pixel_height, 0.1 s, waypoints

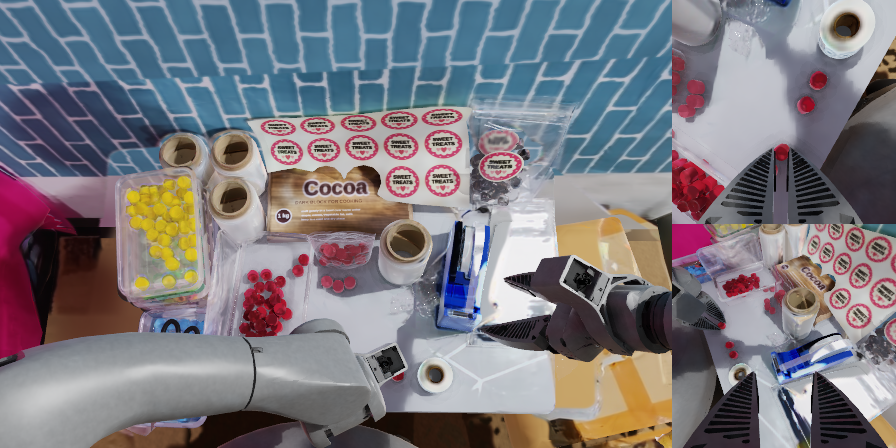R 201 788 174, -44 86 25, 50 0 87, 71. L -46 935 97, -7 98 17, 41 19 -89, 15. Base. Camera 954, -4 93 36, 100 4 0

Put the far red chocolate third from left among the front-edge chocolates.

R503307167501500502501 L334374019500500500513 B500500500
